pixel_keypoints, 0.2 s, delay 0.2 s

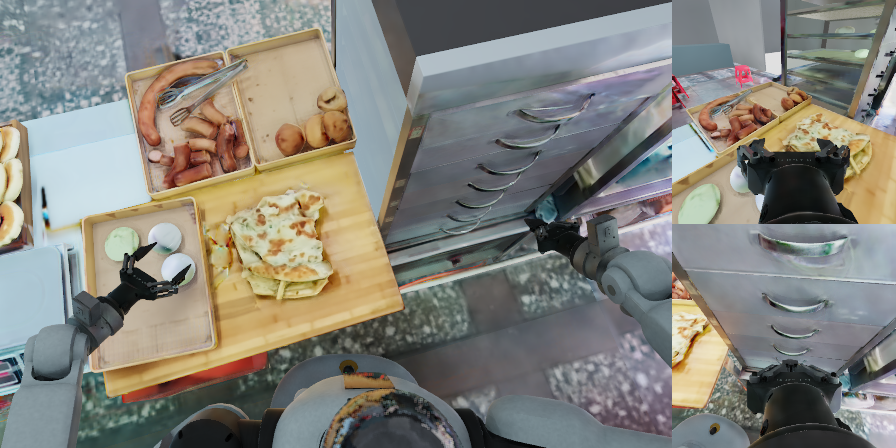R 417 -7 1036, -24 -34 91, 93 -34 12, 0. L -361 66 1053, 46 -57 68, 86 49 -17, 95. Camera 1241, 0 -31 -95

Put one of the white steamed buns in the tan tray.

R738498451693471456702467456 L306582481371554477329507481
